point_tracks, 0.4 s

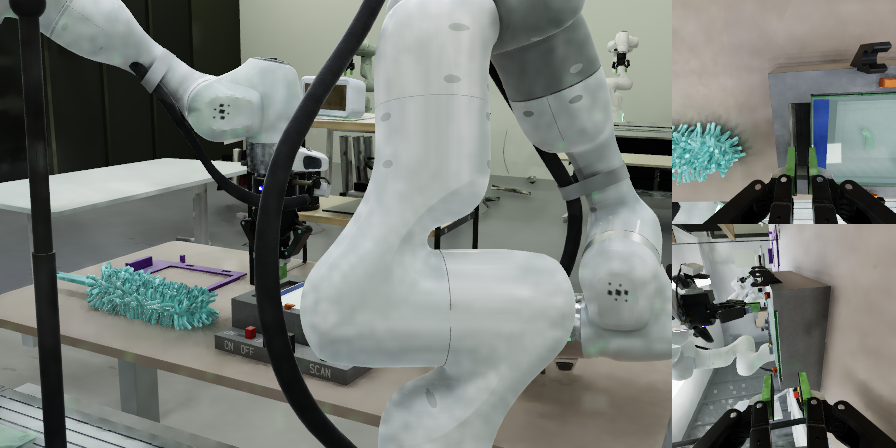R 142 146 1105, -89 4 44, 12 98 16, 29. L -101 79 1253, -1 98 22, 84 12 -53, 13. Camera 458, 0 -98 -22
0: (513.4, 324.2, 1.051)
1: (430.6, 306.4, 1.101)
2: (433.9, 338.4, 1.109)
10: (275.3, 201.1, 1.227)
11: (284.1, 272.9, 1.244)
12: (268.2, 269.8, 1.262)

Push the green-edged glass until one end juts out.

0: (513.5, 324.1, 1.052)
1: (430.6, 306.0, 1.101)
2: (434.0, 338.6, 1.109)
10: (274.9, 211.9, 1.231)
11: (281.1, 282.6, 1.252)
12: (271.6, 280.8, 1.262)
